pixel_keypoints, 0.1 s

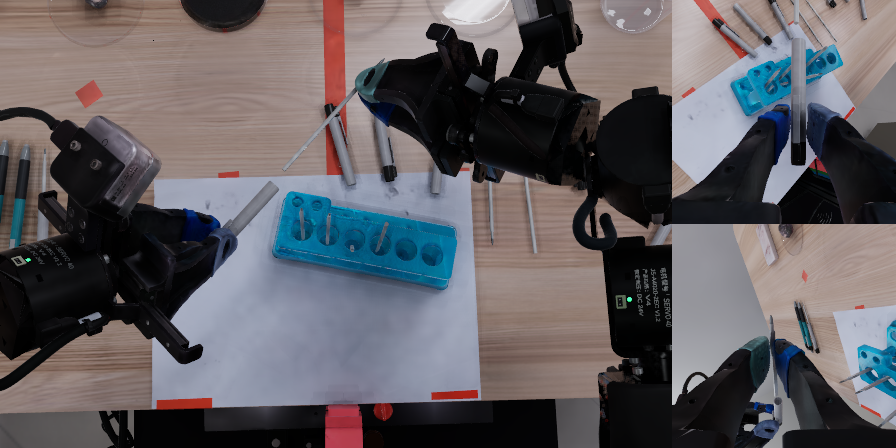R 21 -97 530, -81 -31 51, 36 43 83, 2. L -78 8 514, 69 -24 68, 68 54 -50, 9. Camera 698, 0 -13 -99

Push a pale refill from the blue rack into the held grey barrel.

R686366501524293504532314497 L220595500395529505377506495
